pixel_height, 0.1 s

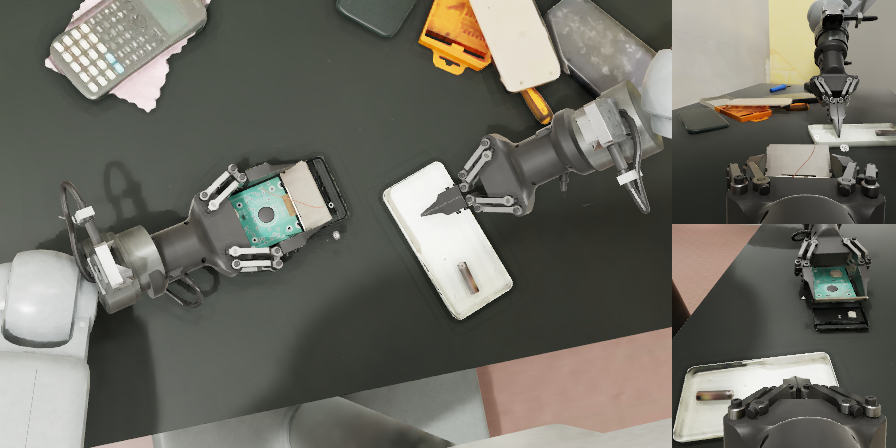R 242 846 144, -65 70 -30, -41 0 91, 2. L 99 830 154, 88 18 43, 44 -1 -90, 73. Camera 858, 16 98 15, 99 -16 0

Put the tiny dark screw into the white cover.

R420210021501502500515 L303197028500500500496
